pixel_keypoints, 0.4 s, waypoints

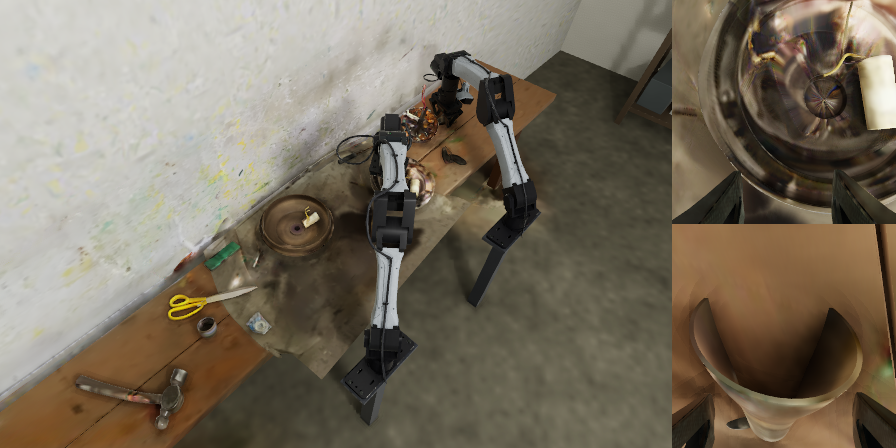R 392 -387 1735, 4 58 81, 45 72 -53, 71. L 158 -150 1434, 9 23 97, 95 26 -15, 47. Camera 1182, 0 -60 -80

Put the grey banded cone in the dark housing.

R611306507601336505614354509 L508421481524459471503440484
